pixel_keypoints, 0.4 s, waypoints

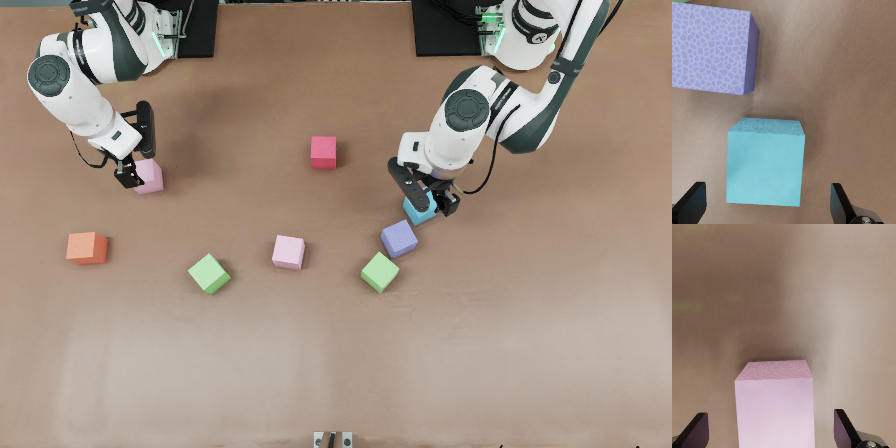R -470 -136 1068, 1 32 95, 18 93 -31, 89. L 209 -67 1031, 0 31 95, -51 -82 27, 89. Camera 1034, -1 -33 -94

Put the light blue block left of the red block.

R280379499303387499305447498 L598427501575433502600490499
